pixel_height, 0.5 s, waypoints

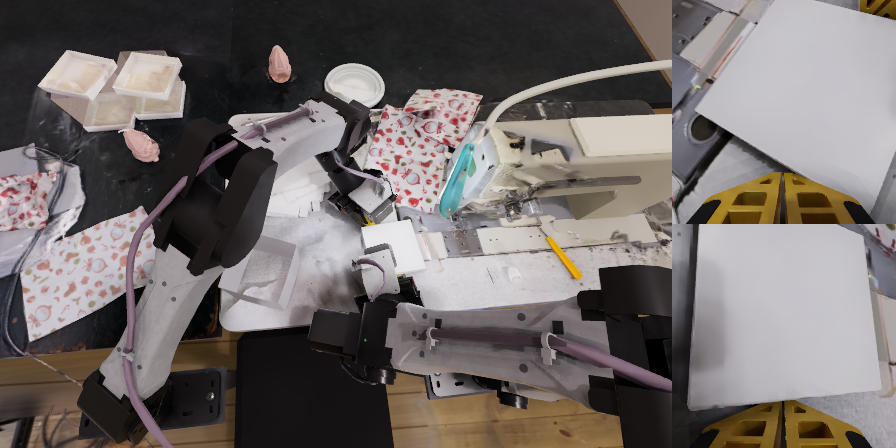R 135 558 119, 28 71 65, 87 -48 15, 0. L 107 559 243, 57 66 -49, -74 16 -65, 0. Camera 572, 4 92 38, 100 -5 0

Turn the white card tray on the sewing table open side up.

R386269022504466503500 L361218017524493487500
